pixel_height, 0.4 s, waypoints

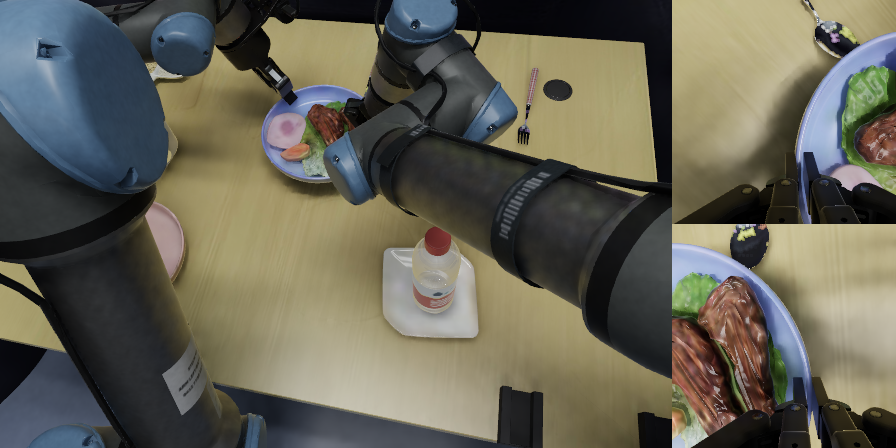R 6 684 512, -18 97 17, 94 22 -27, 7. L -152 686 626, 35 94 1, 57 -21 -79, 6. Camera 760, -8 89 46, 100 9 0

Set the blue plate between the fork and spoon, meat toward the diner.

R387131075500490500493 L293093073501490500494
